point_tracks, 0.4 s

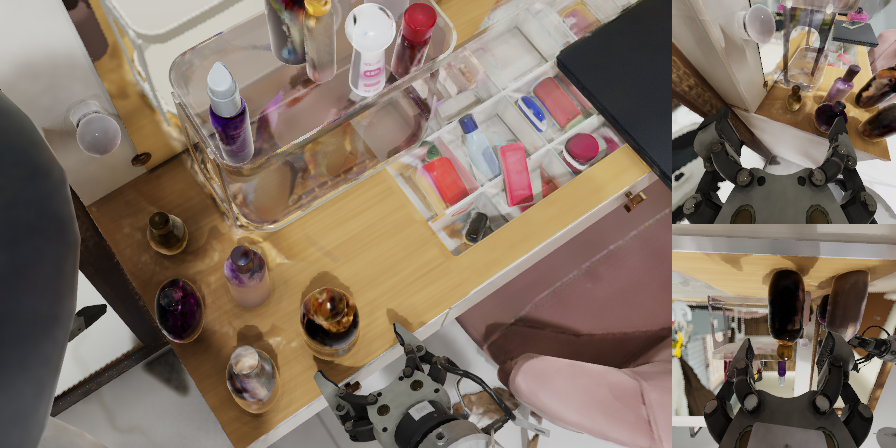R 24 136 858, -48 -45 76, -81 57 -17, 91. L -287 46 868, 57 -65 50, 82 52 -24, 121. Camera 953, 0 -36 -93
0: (424.4, 430.9, 0.767)
1: (402.1, 324.8, 0.868)
2: (315.3, 389.1, 0.848)
10: (-32.0, 352.9, 0.807)
11: (110.1, 305.5, 0.851)
12: (9.9, 232.6, 0.884)

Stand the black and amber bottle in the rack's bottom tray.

0: (419.1, 421.8, 0.772)
1: (396.5, 320.0, 0.875)
2: (309.7, 382.5, 0.851)
